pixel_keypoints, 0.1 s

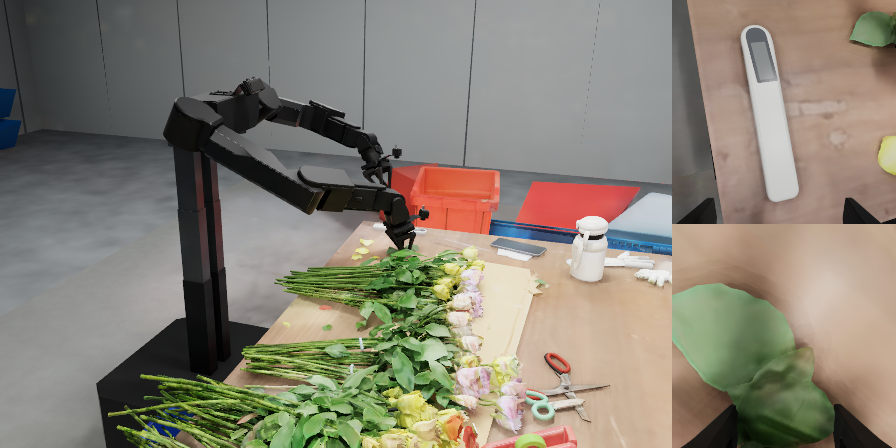R 213 78 2034, 24 88 42, 34 33 -88, 45. L 165 -127 2220, 36 93 -6, -49 13 -86, 59. Camera 788, 0 -94 -34

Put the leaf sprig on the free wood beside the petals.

R560486499562530502573543496 L535396500542446498554443502
